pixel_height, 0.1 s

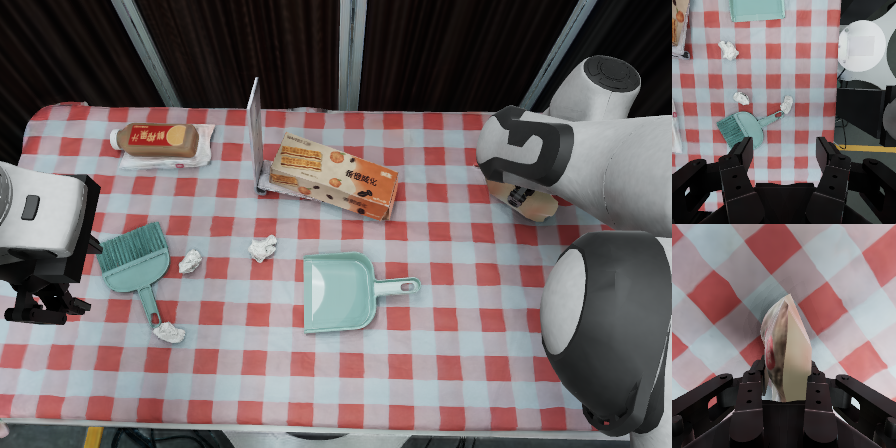R 343 828 420, 0 100 0, -65 0 -76, 28. L -280 550 173, 7 100 2, -2 2 -100, 58. Camera 872, 1 92 40, 100 -1 0

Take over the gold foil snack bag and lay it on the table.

R527185072500500500499 L118273304499502484499
